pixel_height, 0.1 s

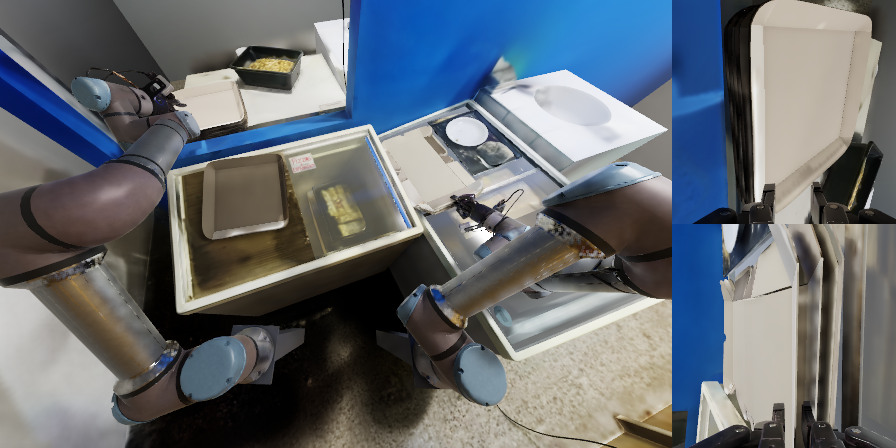R 537 729 504, -39 39 83, 23 92 -32, 16. L -625 463 770, 8 61 78, -26 -75 61, 30. Camera 749, -1 89 46, 100 1 0

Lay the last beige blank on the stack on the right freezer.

R457201026500500500501 L185110286500500500501
